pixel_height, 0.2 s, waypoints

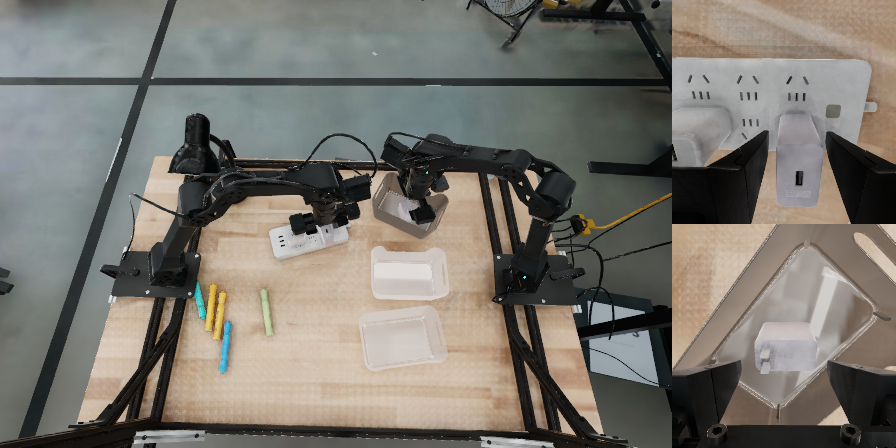R 218 860 463, 4 100 -2, -20 3 98, 70. L -23 856 390, 0 100 2, 96 0 29, 41. Camera 923, 1 90 43, 100 -1 0

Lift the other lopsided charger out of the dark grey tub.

R410208049500500500501 L325228067500500501501
